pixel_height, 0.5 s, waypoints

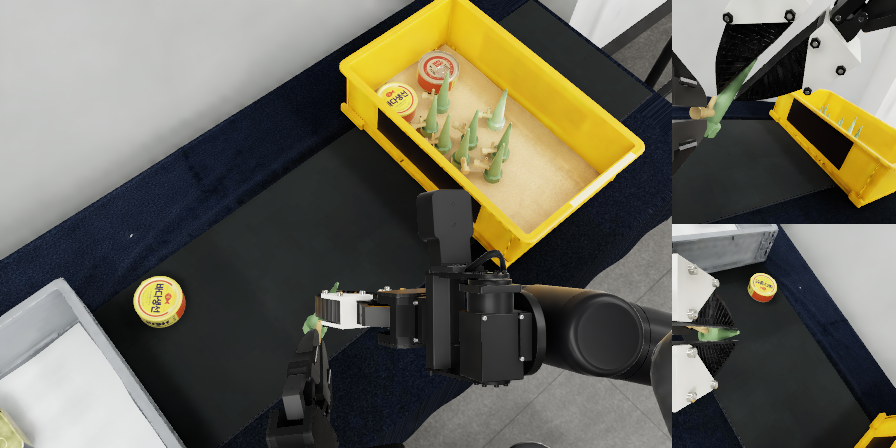R -9 902 347, -48 79 39, 88 42 22, 13. L -25 922 298, 9 34 94, 33 87 -35, 11. Camera 1117, 0 89 45, 100 0 0

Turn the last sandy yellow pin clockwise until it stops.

R328303216500500500487 L315345195511540613494
